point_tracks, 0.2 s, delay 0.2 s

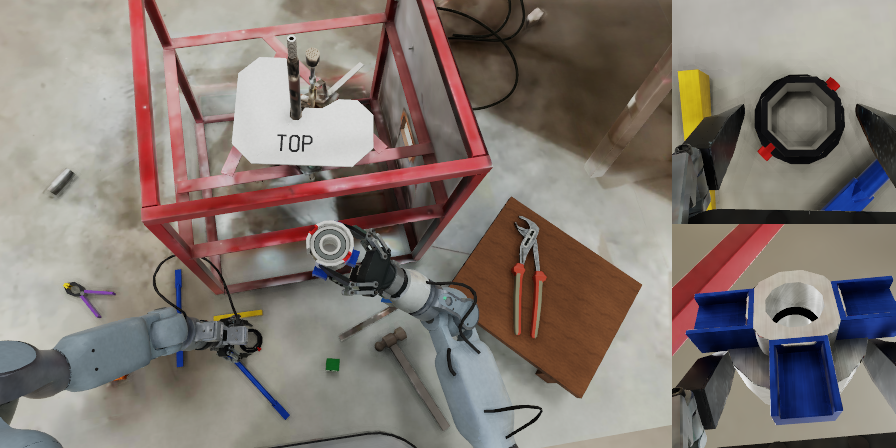R -9 34 750, -75 -46 -48, -33 88 -34, 76. L -229 309 1230, 47 27 84, 4 94 -33, 72. Camera 1297, 5 -33 -94
0: (382.3, 275.1, 0.807)
1: (340.3, 219.1, 0.766)
2: (320.7, 272.1, 0.733)
10: (219.8, 336.9, 1.129)
11: (249.9, 357.6, 1.215)
12: (250.6, 322.4, 1.245)

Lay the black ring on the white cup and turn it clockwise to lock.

0: (382.3, 275.1, 0.807)
1: (336.1, 230.3, 0.759)
2: (325.1, 260.2, 0.741)
10: (218.8, 337.3, 1.128)
11: (249.0, 357.4, 1.215)
12: (249.5, 323.4, 1.244)
